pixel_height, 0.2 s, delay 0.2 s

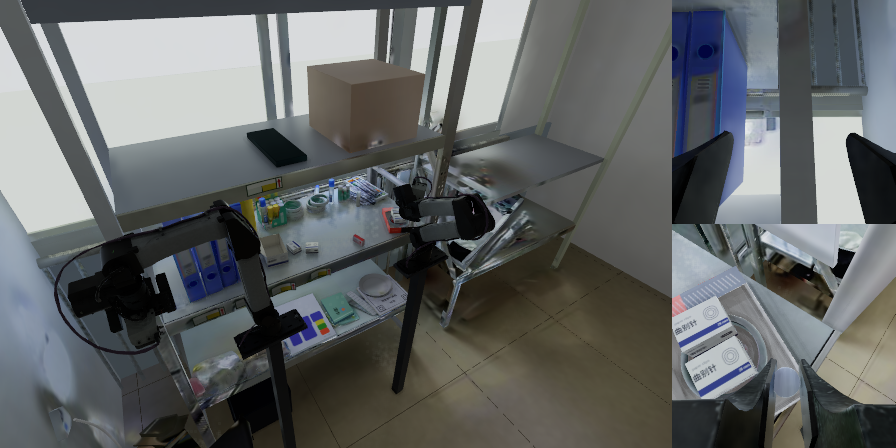R 334 825 1232, 40 41 82, 90 1 -44, 17. L -499 668 620, -27 87 40, -85 -2 -52, 87. Camera 901, 0 58 82, 100 0 0

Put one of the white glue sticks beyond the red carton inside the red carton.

R413215072500499501494 L141296233
